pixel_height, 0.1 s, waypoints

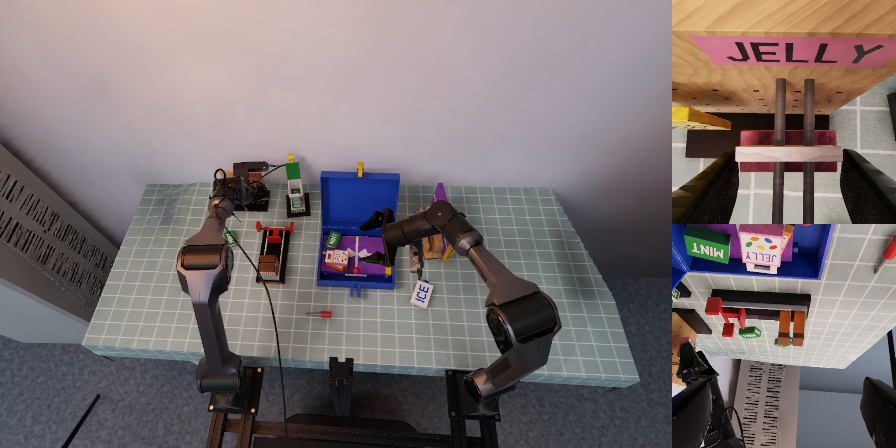R 55 840 432, -74 67 9, -5 8 -100, 78. L -282 960 662, 0 88 48, 100 0 -1, 52. Camera 1053, -2 86 50, 100 2 0

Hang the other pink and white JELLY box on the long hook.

R366244212501500499501 L248193129501500500499
